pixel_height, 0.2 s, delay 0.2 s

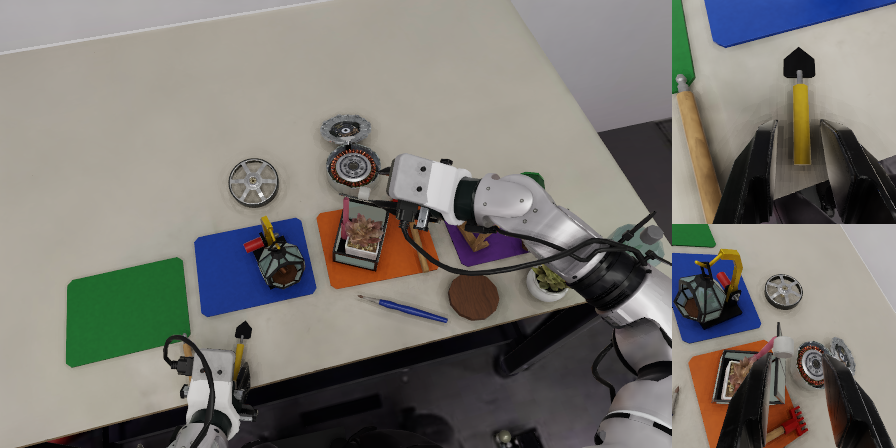R 61 517 337, -78 45 43, 21 -45 87, 34. L -145 698 152, 6 65 76, 100 0 -8, 27. Camera 712, 0 88 48, 100 0 0

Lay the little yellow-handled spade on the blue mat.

R384188197499500501501 L237364008500501500473
